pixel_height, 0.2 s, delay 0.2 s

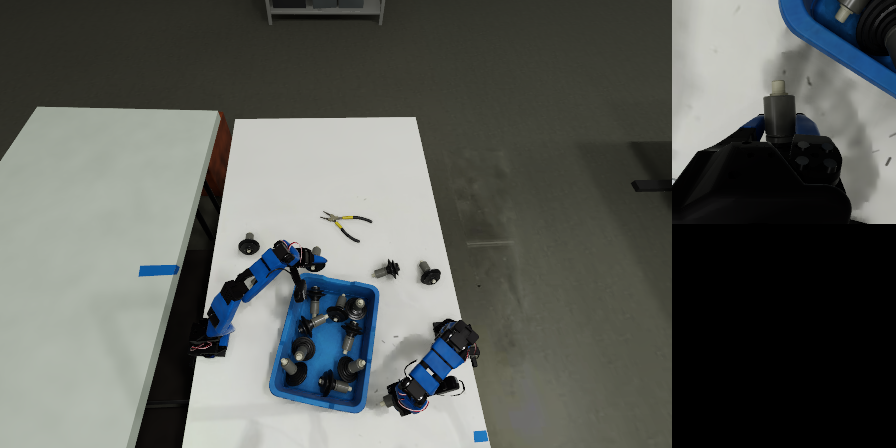R 155 884 37, -8 99 -8, -32 5 95, 25. L -61 842 362, 25 94 21, -96 26 -2, 62. Camera 954, 2 86 50, 100 -2 0

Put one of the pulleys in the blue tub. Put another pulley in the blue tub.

R388398088496494506483 L309263123500500499473
